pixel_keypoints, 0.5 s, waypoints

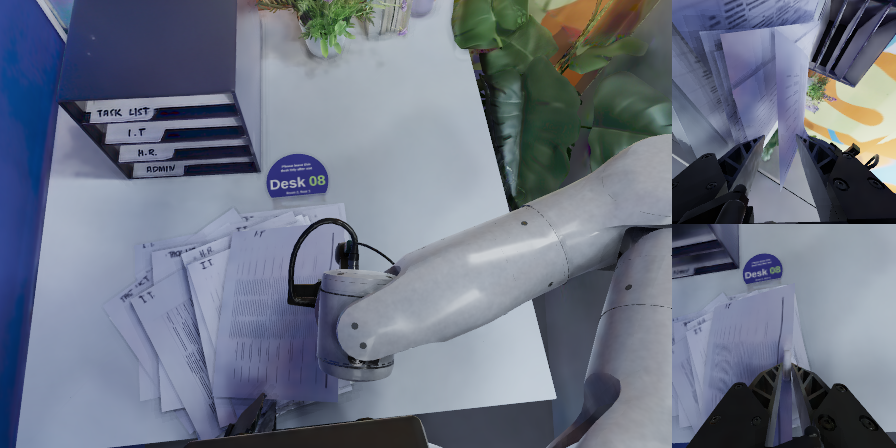R 2 98 707, -7 2 100, 100 7 6, 9. L -98 272 714, 33 -77 55, -32 -64 -70, 37. Camera 853, 0 -36 -93

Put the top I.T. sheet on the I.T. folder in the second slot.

R508617500495599501508601500 L405872511437754529443761492
